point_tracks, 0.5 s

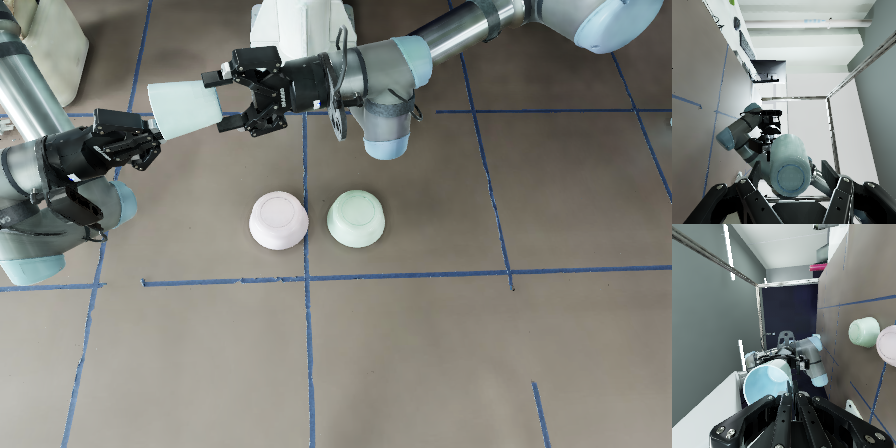R -239 -141 631, 95 -30 5, 7 38 92, 3. L -176 -165 604, -95 26 -16, 4 -42 -91, 88. Camera 804, 5 -42 -91
0: (91.2, 151.5, 0.625)
1: (168.4, 122.6, 0.620)
2: (175.3, 132.0, 0.641)
10: (293.1, 87.8, 0.623)
11: (200.4, 77.3, 0.555)
12: (217.7, 129.5, 0.653)

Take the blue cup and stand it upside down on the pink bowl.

0: (90.6, 151.5, 0.625)
1: (168.3, 123.2, 0.621)
2: (174.2, 131.2, 0.639)
10: (287.3, 88.6, 0.623)
11: (198.7, 92.0, 0.578)
12: (208.2, 119.0, 0.629)
